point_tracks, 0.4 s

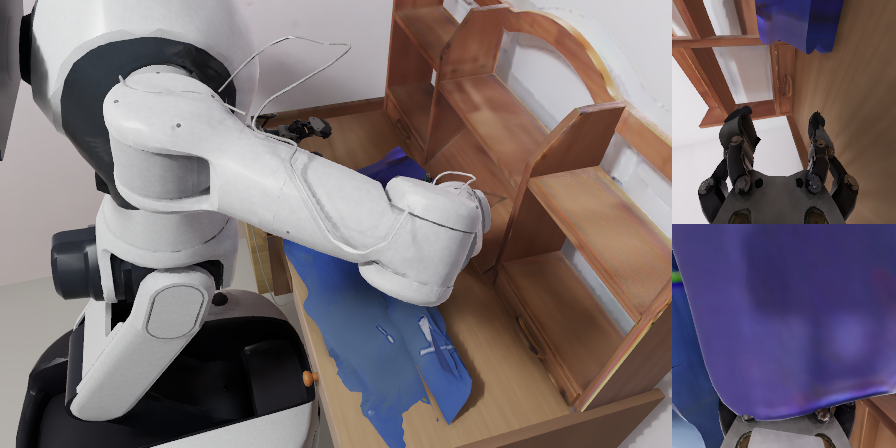R 188 52 1071, 0 25 97, 98 -21 6, 40. L -29 -191 1230, 94 -4 34, -20 73 65, 72. Camera 833, 0 -70 -71
0: (439.5, 236.3, 0.954)
1: (413.8, 252.6, 1.069)
2: (442.2, 246.3, 1.072)
10: (273.6, 142.2, 1.189)
11: (320.2, 158.6, 1.259)
12: (327.5, 125.9, 1.200)

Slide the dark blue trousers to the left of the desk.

0: (426.2, 215.8, 0.992)
1: (402.2, 233.3, 1.107)
2: (429.6, 227.2, 1.111)
10: (273.8, 142.1, 1.189)
11: (320.3, 158.7, 1.260)
12: (327.7, 125.7, 1.200)
